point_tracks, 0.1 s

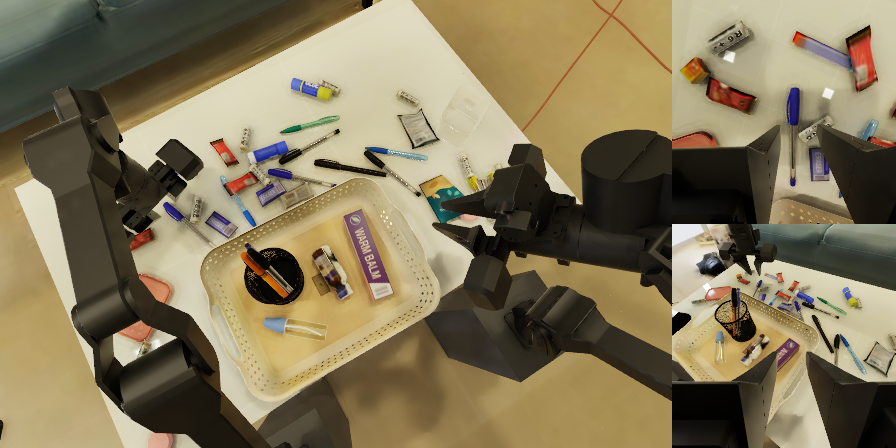R 138 -9 447, -72 -13 68, 43 -85 30, 26. L -293 -30 611, -9 20 98, 62 -76 21, 33. Camera 651, 0 -26 -97
0: (556.3, 231.0, 0.365)
1: (440.2, 232.8, 0.440)
2: (452.8, 201.6, 0.453)
10: (131.6, 185.3, 0.494)
11: (175.6, 195.2, 0.617)
12: (153.4, 218.2, 0.606)

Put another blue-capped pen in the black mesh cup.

0: (556.4, 231.1, 0.365)
1: (440.2, 232.8, 0.440)
2: (452.8, 201.7, 0.453)
10: (130.9, 184.8, 0.495)
11: (175.3, 194.5, 0.618)
12: (153.2, 217.6, 0.607)
